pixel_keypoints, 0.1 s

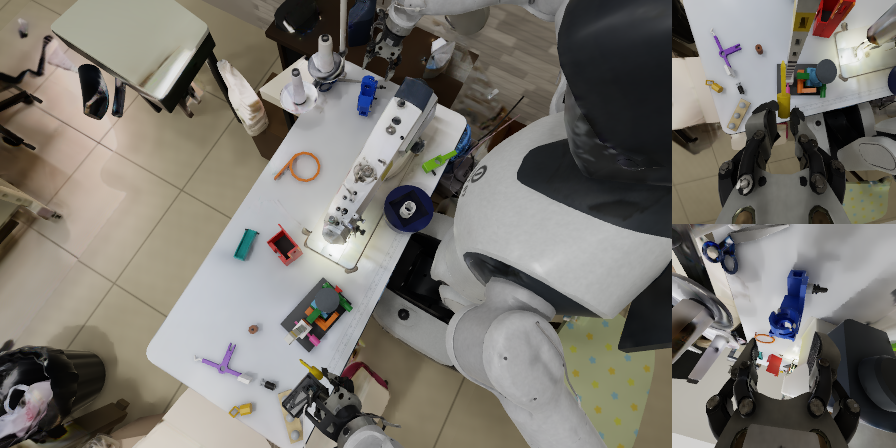R 121 -473 999, -31 41 86, 93 32 19, 72. L -30 333 691, -44 -23 87, 67 -73 14, 14. Camera 1017, 0 -24 -97

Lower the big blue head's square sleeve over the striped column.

R556222500524264499553284501 L523797454496725457490737459
